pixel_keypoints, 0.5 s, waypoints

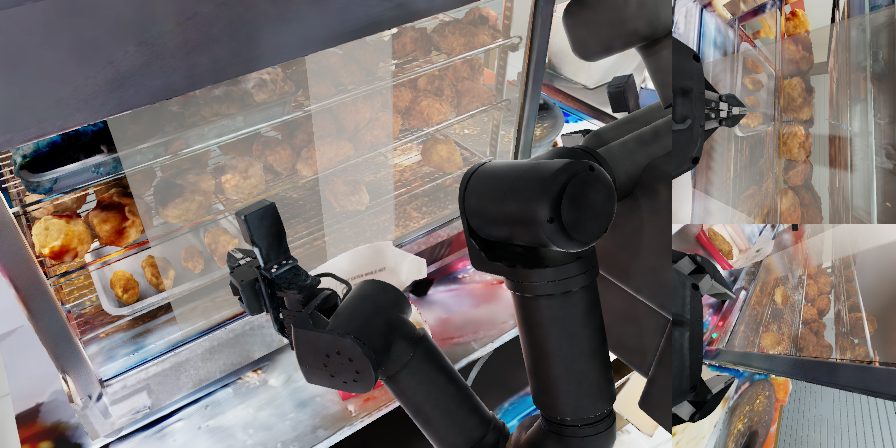R 364 -116 1063, -74 -3 67, 57 -55 61, 106. L -146 54 899, -52 -25 81, 83 -39 41, 0. Camera 851, -7 -78 -62

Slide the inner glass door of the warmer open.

R777396501693429499719376502 L487556540458513537446520538
